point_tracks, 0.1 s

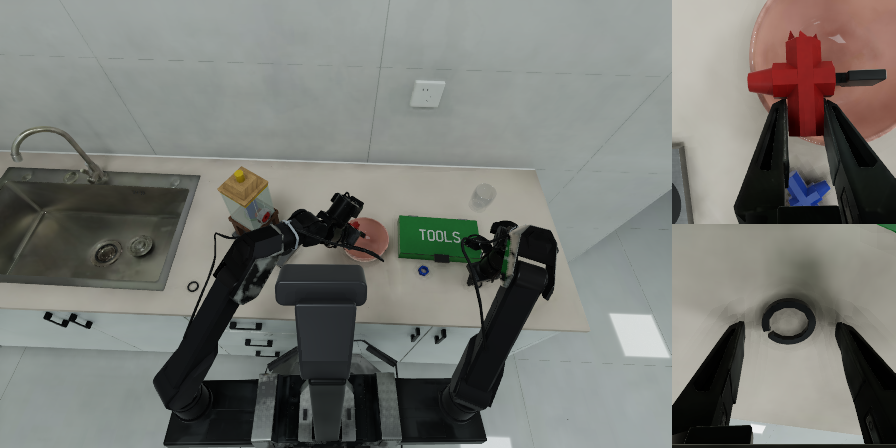R 427 170 1030, 0 52 85, 97 -21 13, 51. L 34 25 989, 34 3 94, 79 53 -31, 20. Camera 981, 1 -52 -85
0: (495.2, 263.8, 0.927)
1: (468.4, 283.7, 1.025)
2: (490.3, 278.1, 1.034)
10: (333.4, 232.3, 0.876)
11: (353.7, 236.5, 0.983)
12: (342.5, 229.0, 0.995)

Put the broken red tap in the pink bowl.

0: (495.8, 263.8, 0.927)
1: (469.0, 283.5, 1.025)
2: (490.7, 278.0, 1.034)
10: (339.2, 230.8, 0.881)
11: (357.1, 235.2, 0.989)
12: (351.8, 231.1, 0.996)
